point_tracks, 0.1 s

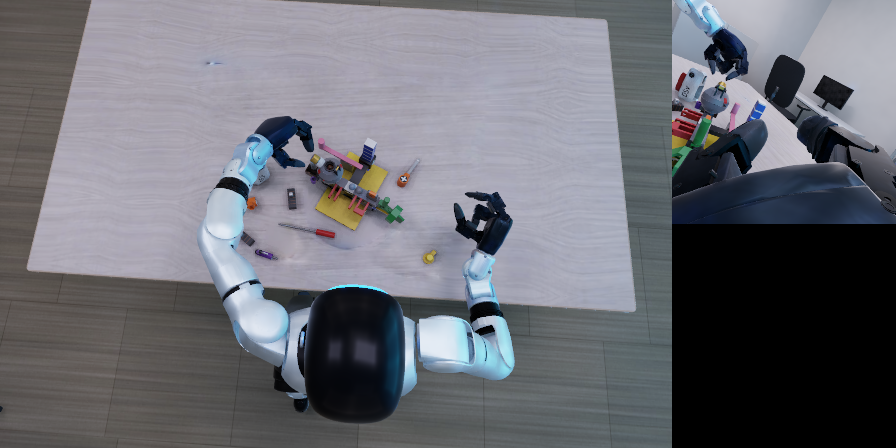R 265 -51 840, -75 -66 2, 62 -71 -34, 23, tips -17 74 127, -16 105 125, -51 51 53. L -71 -156 915, 54 45 72, 44 -87 21, 28, tips 3 64 127, 3 99 132, 43 43 56. Camera 996, 0 -23 -97
0: (506.4, 237.9, 0.837)
1: (455.3, 207.2, 0.847)
2: (470.4, 192.0, 0.832)
3: (-0.017, 0.074, 0.127)
4: (-0.016, 0.105, 0.125)
5: (-0.051, 0.051, 0.053)
10: (270.3, 122.4, 0.829)
11: (309.6, 146.8, 0.920)
12: (300.0, 164.3, 0.909)
13: (0.003, 0.064, 0.127)
14: (0.003, 0.099, 0.132)
15: (0.043, 0.043, 0.056)

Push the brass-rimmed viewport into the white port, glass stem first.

0: (506.3, 237.9, 0.837)
1: (454.6, 207.9, 0.848)
2: (471.1, 191.4, 0.832)
3: (-0.017, 0.075, 0.127)
4: (-0.015, 0.104, 0.125)
10: (264.8, 127.3, 0.833)
11: (309.3, 144.8, 0.919)
12: (299.0, 168.1, 0.909)
13: (0.003, 0.063, 0.127)
14: (0.004, 0.100, 0.132)
